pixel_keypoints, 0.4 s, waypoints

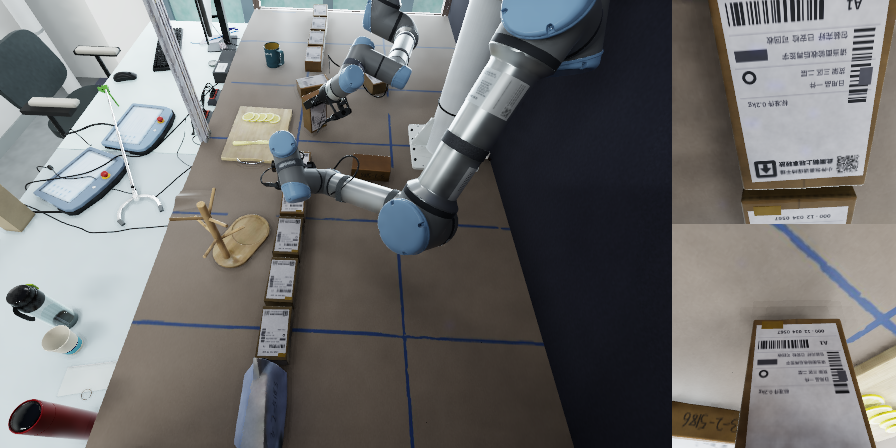R -82 -487 1378, -44 -6 90, -80 49 -36, 85. L -145 -186 1248, 1 11 99, -100 -4 1, 87. Camera 1003, 1 -57 -82

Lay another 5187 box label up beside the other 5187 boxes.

R495289470490303469480319483 L456410500445423500476425500
